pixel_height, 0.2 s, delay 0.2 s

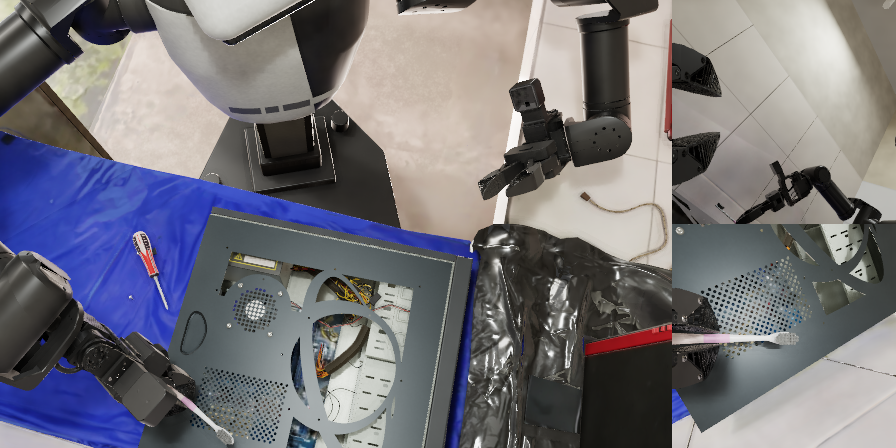R -234 951 23, 32 90 -28, -63 -2 -78, 10. L 252 855 330, -61 -50 -61, -71 69 14, 36. Camera 1202, 0 95 31, 100 0 0

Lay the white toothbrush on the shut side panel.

R232402240502493499490 L498193346500500500501
